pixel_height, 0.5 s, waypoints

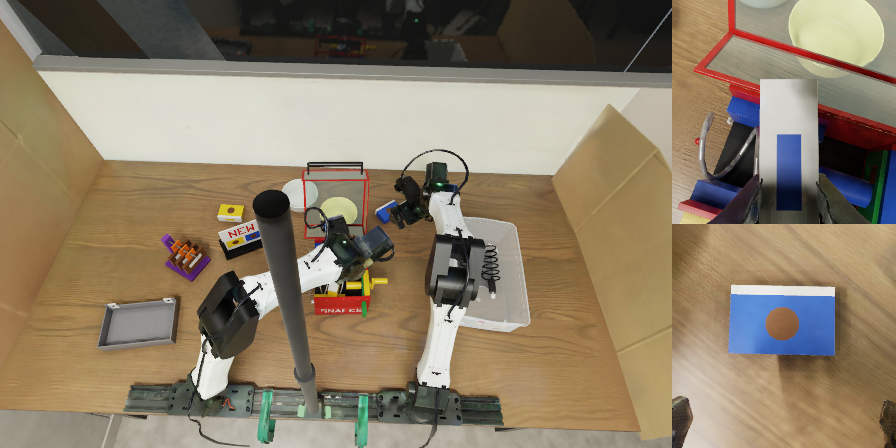R 226 929 640, -28 87 40, 82 1 57, 92. L 18 845 462, -16 75 64, 94 -7 32, 24. Camera 1008, 2 84 54, 100 -2 0

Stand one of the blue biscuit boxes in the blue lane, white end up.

R404212079500501500501 L337254146488502501476
